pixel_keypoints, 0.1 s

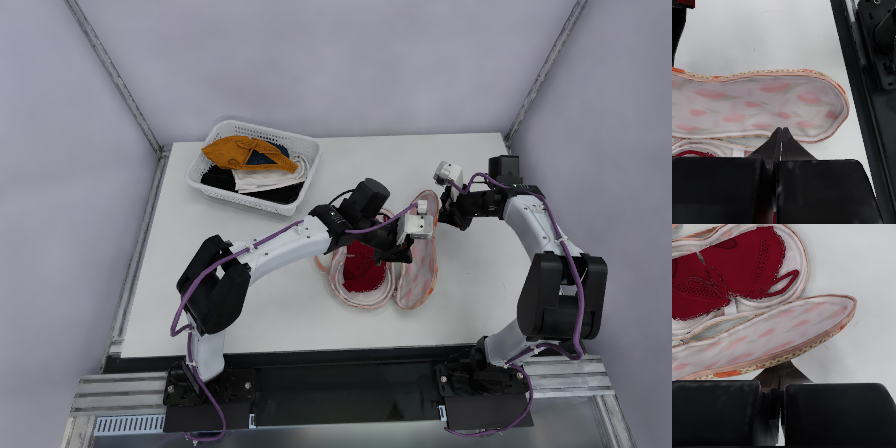R 253 -18 963, -68 1 73, 49 -74 46, 0. L 165 77 879, 87 36 34, -13 83 -54, 0. Camera 953, -1 -53 -85

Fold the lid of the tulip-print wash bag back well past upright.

R647488500600495500603486500 L528521507571551513572539513
